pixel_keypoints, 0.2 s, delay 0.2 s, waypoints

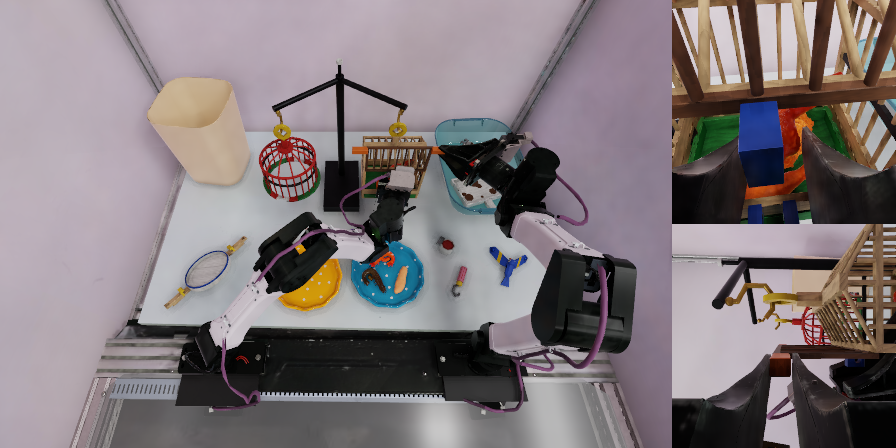R 249 -167 740, -62 -68 40, 3 49 87, 14. L 156 -132 886, 15 -91 39, 99 13 -7, 34. Camera 849, -3 -51 -86

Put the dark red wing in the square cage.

R651441500610387508608395492 L555484499562426501555425499
